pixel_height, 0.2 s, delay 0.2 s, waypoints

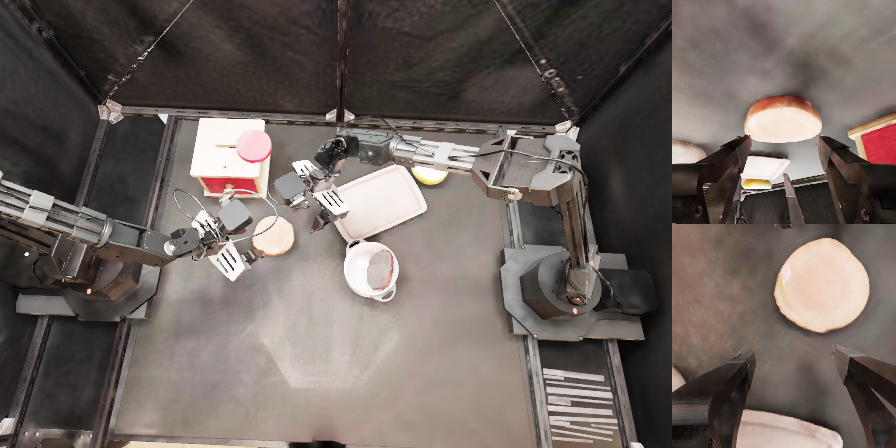R -56 801 328, -40 84 -37, -61 6 79, 59. L -170 812 280, 51 76 39, -61 0 79, 58. Camera 871, 2 93 37, 100 -2 0

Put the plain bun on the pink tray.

R294214061497500513500 L251242058500500499500
